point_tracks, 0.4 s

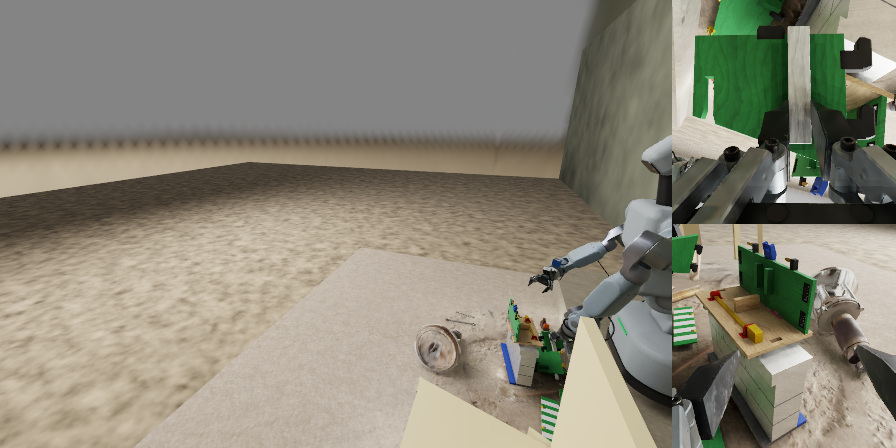R 1132 368 1918, -79 38 -48, -60 -34 72, 79. L 965 513 1503, 16 50 85, -97 24 4, 14. Camera 1219, 0 -96 -28
0: (546.0, 279.2, 1.975)
1: (544.5, 293.1, 1.882)
2: (526.7, 284.7, 1.954)
10: (564.2, 333.4, 1.401)
11: (549.2, 340.2, 1.504)
12: (556.8, 338.4, 1.502)

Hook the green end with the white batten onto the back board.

0: (546.0, 279.2, 1.975)
1: (544.6, 293.1, 1.882)
2: (526.6, 284.6, 1.955)
10: (552.0, 332.3, 1.439)
11: (539.7, 333.6, 1.551)
12: (544.5, 333.7, 1.547)
